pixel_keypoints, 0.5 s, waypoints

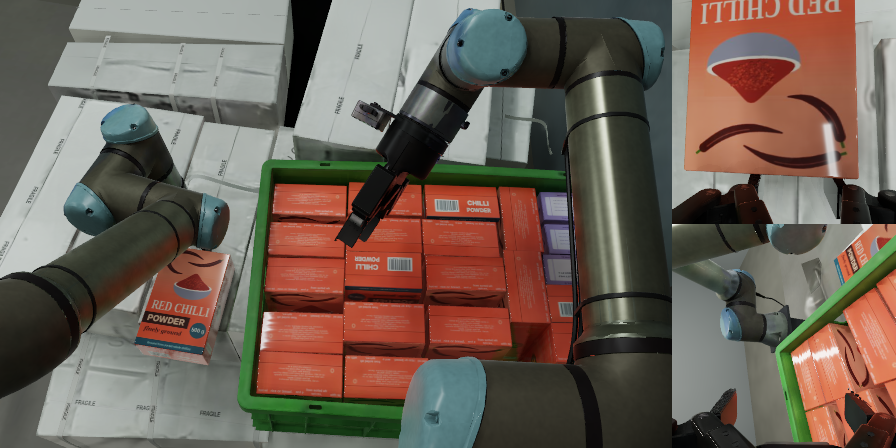R 21 22 809, -53 84 15, 23 -3 97, 87. L -265 46 1152, 14 62 77, -97 -6 23, 51. Camera 1061, 0 -49 -87

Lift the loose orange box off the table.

R555415508493526498511528504 L330470485340531486371533485
